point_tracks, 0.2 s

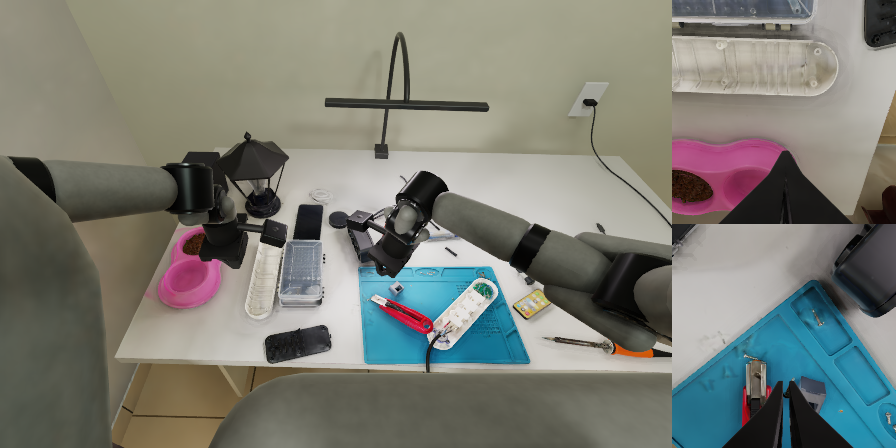R 98 100 713, -20 62 76, 61 -53 59, 4. L -196 79 646, -1 69 72, 2 72 -69, 0. Base. Camera 658, 1 -69 -73
0: (401.0, 237.5, 0.622)
1: (378.9, 274.1, 0.706)
2: (384.7, 267.3, 0.720)
10: (220.0, 221.7, 0.559)
11: (234.1, 268.8, 0.639)
12: (236.1, 260.5, 0.653)
base: (0.000, 0.000, 0.000)

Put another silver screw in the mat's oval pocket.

0: (410.4, 233.8, 0.631)
1: (390.7, 271.5, 0.715)
2: (394.7, 265.3, 0.727)
10: (219.9, 221.8, 0.559)
11: (234.1, 268.8, 0.639)
12: (236.1, 260.5, 0.653)
base: (0.000, 0.000, -0.001)
